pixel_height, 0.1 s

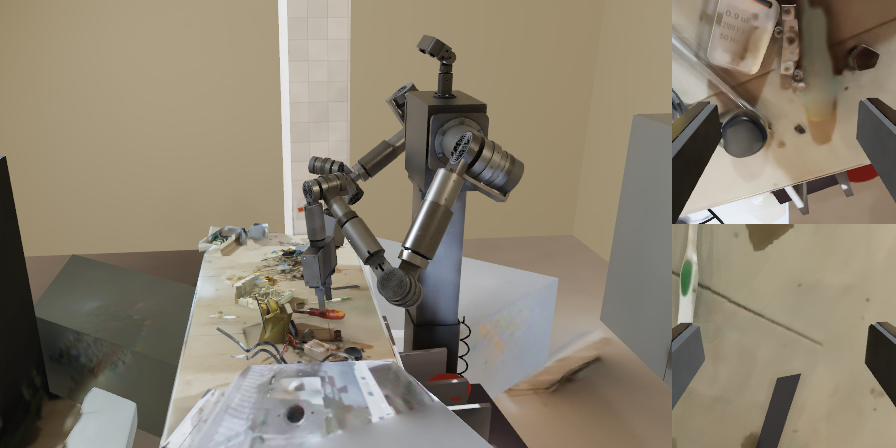R -49 792 1813, -19 96 -21, -53 8 85, 60. L -28 751 1470, 11 99 -5, 27 1 96, 52. Camera 896, 0 34 94, 100 0 0

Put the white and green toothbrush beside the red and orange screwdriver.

done
